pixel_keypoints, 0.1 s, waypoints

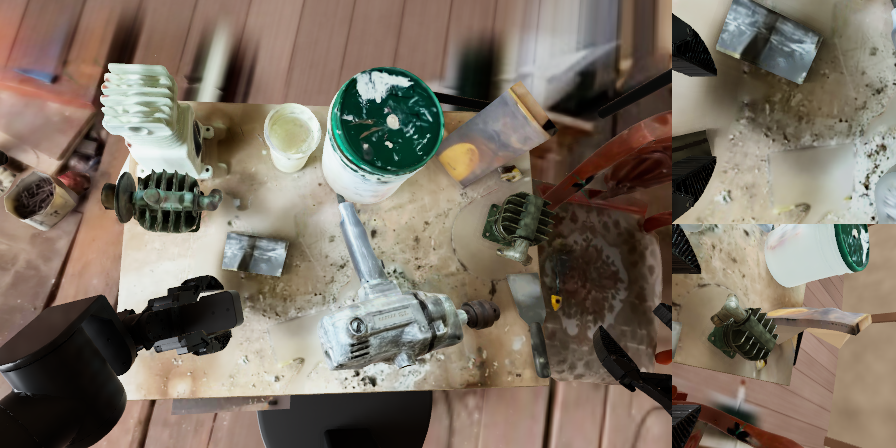R 445 138 667, -32 -66 68, 94 -27 19, 105. L -206 155 761, 24 9 97, 21 97 -14, 72. Camera 859, 12 -17 -98

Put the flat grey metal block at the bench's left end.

L364592506399640503397544508
